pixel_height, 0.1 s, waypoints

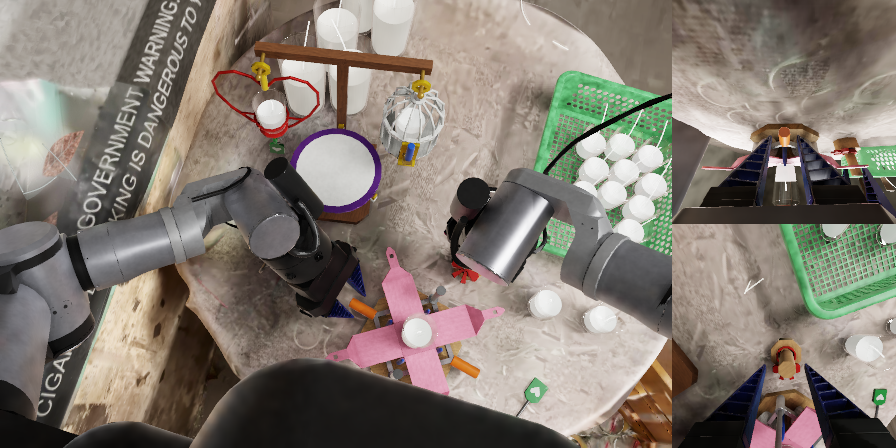R 229 839 229, 16 97 21, 78 1 -63, 57. L 30 870 155, 43 87 -25, 50 0 86, 39. Camera 914, 0 95 32, 100 0 0

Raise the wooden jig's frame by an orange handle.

R476256059500500499499 L356305036500500500465
